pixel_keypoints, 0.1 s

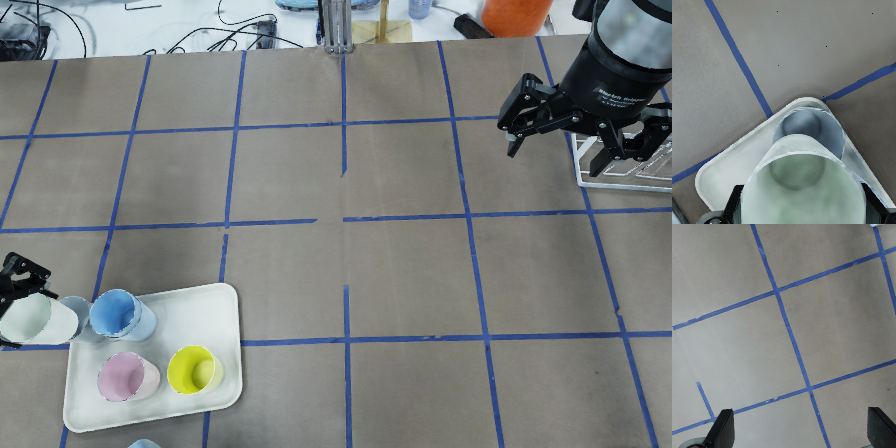R 249 -74 501, 2 42 91, 95 26 -14, 85. L -450 141 643, 5 42 91, 43 -83 36, 76. Camera 792, -5 -42 -91

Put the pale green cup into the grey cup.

L140587518212598503187647527
